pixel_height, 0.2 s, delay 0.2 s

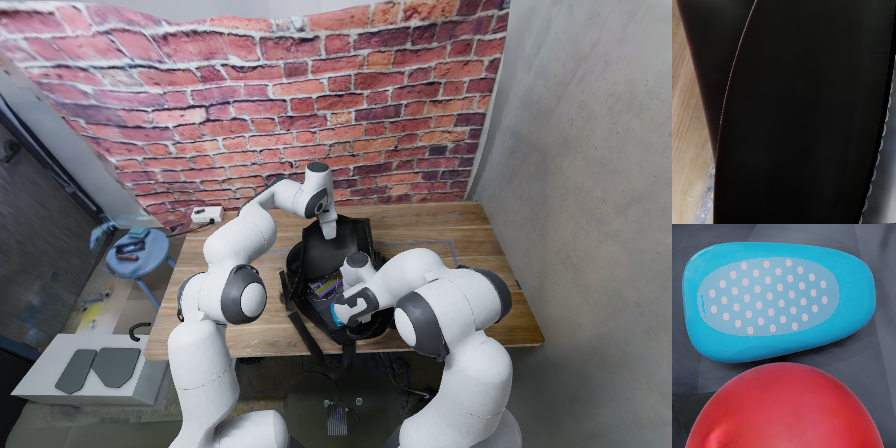R 41 1069 521, 0 100 -1, -32 1 95, 68. L -74 892 747, 0 100 0, 32 0 -95, 66. Camera 1165, -2 76 65, 100 3 0

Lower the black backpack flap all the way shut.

R355302099501500501510 L323226274500500500500
